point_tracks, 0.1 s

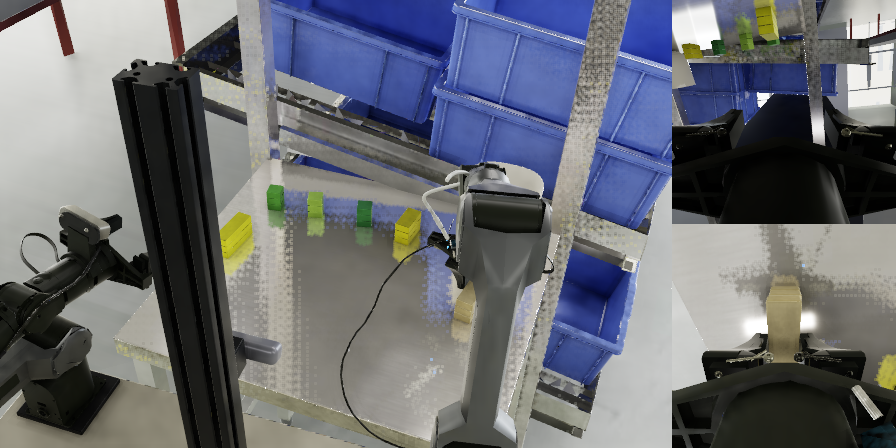R 227 99 1227, 8 71 70, -85 -32 42, 28. L -305 20 1162, 50 -41 76, -85 -42 32, 85. Camera 887, -1 -78 -62
0: (478.9, 233.4, 1.143)
1: (489.3, 290.1, 1.217)
2: (461.7, 279.7, 1.237)
10: (79.1, 273.5, 1.070)
11: (112.3, 222.9, 1.179)
12: (164.6, 252.1, 1.145)

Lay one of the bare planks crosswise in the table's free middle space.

0: (479.3, 232.5, 1.141)
1: (485.6, 287.6, 1.218)
2: (465.8, 280.0, 1.233)
